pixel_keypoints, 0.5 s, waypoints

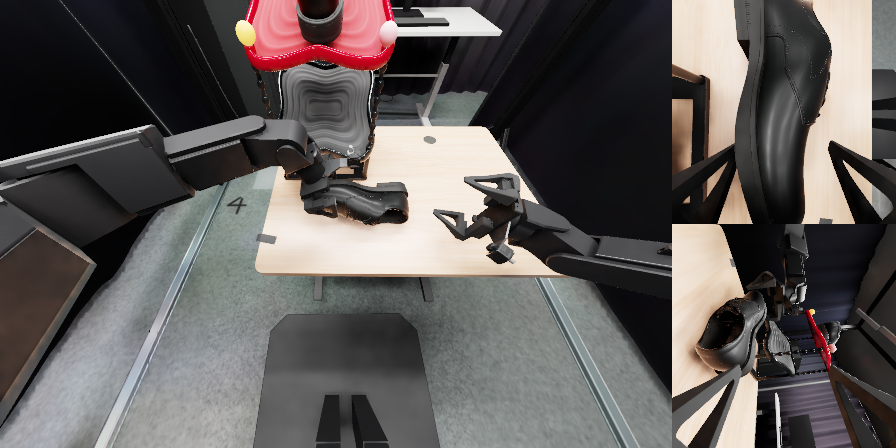R 240 -51 386, -92 -39 11, 12 -53 -84, 99. L -7 -65 471, 44 47 76, 1 85 -53, 99. Base. Camera 449, 0 -51 -86

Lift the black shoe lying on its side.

R675496500599488506638429492 L473415520499496512498438519
